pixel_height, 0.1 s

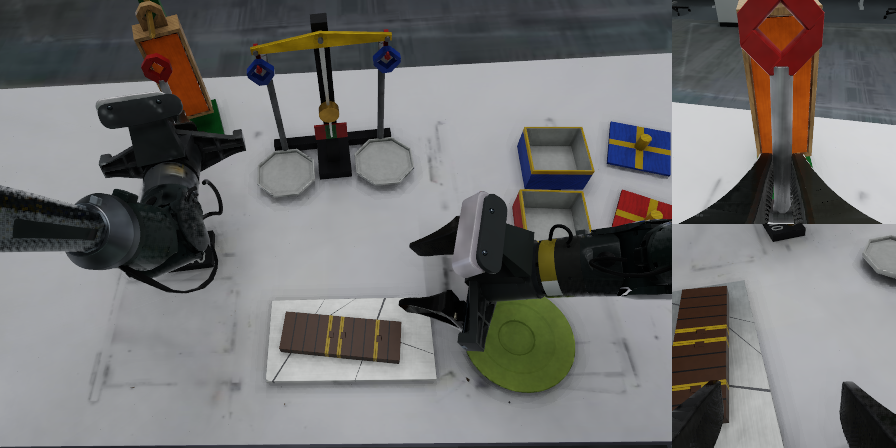R 63 496 232, -81 54 22, 27 0 96, 66. L -232 433 426, -21 27 94, 98 2 21, 10. Camera 569, -6 85 52, 100 7 0

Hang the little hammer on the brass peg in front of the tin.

R422300064499493494501 L175103151511494500490
